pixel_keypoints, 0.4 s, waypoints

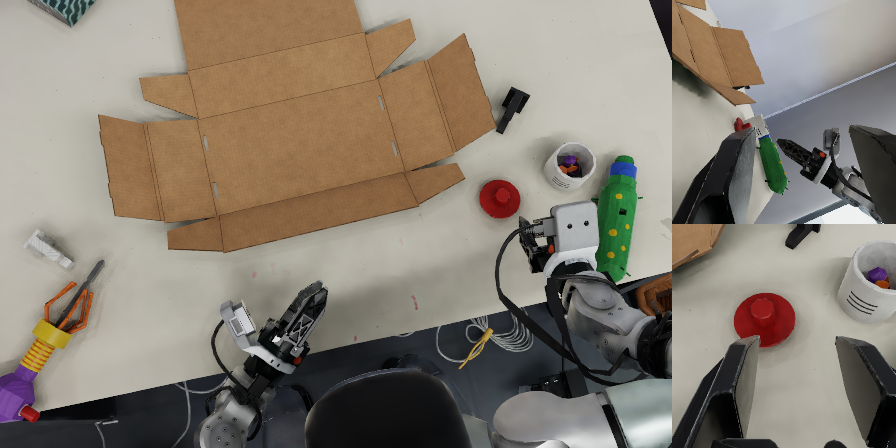R 272 -5 894, -13 -62 77, 99 -13 5, 43. L -22 85 842, 57 -82 2, 13 7 -99, 51. Camera 933, 0 -27 -96

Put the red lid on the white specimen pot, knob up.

R725561511664496520704481520 L429718501487608498480593503
